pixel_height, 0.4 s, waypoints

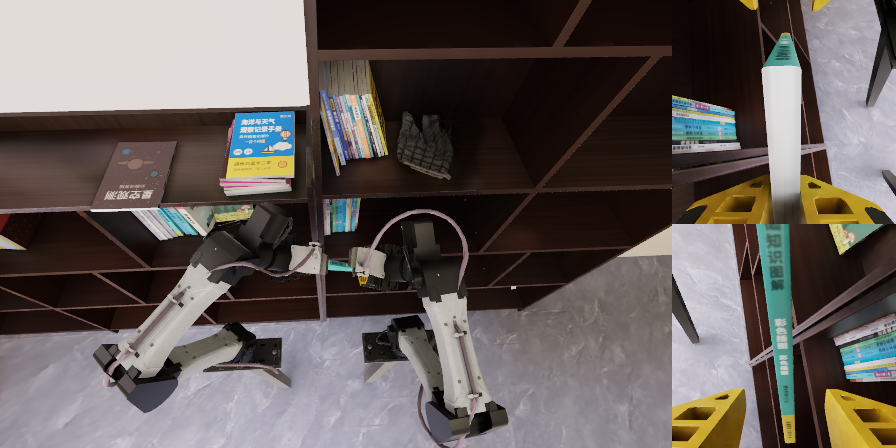R 72 705 307, -62 71 33, 12 -33 94, 40. L -57 681 309, 59 77 24, -7 35 -94, 10. Camera 1056, 1 86 52, 100 -1 0

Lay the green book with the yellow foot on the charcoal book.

R376261366506492501501 L273260436538498503490
